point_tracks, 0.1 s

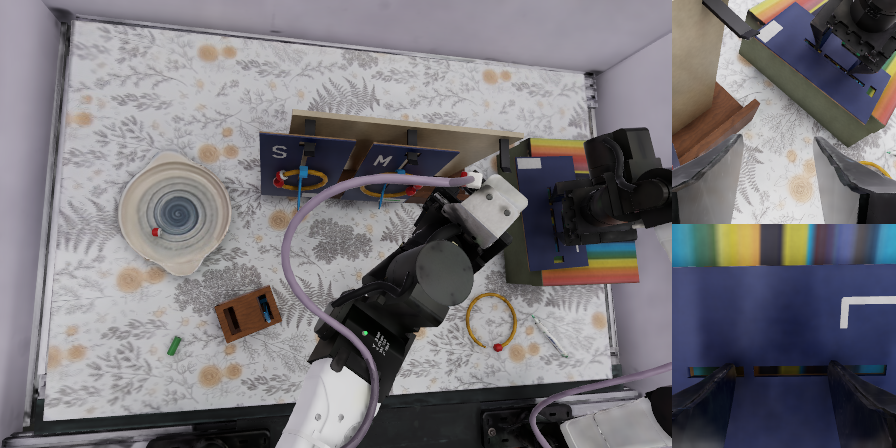R 416 -14 671, 34 7 94, 8 99 -10, 56. L 186 -6 491, 75 -52 41, 65 70 -30, 44. Camera 702, 19 -12 -97
0: (580.2, 209.3, 0.559)
1: (558.8, 195.9, 0.675)
2: (564.7, 237.0, 0.667)
10: (415.5, 270.4, 0.442)
11: (492.5, 235.9, 0.482)
12: (456.5, 203.1, 0.500)

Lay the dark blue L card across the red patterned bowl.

0: (579.1, 209.2, 0.558)
1: (557.2, 195.9, 0.675)
2: (563.2, 237.3, 0.667)
10: (415.5, 270.4, 0.442)
11: (492.8, 236.2, 0.482)
12: (456.1, 202.9, 0.501)
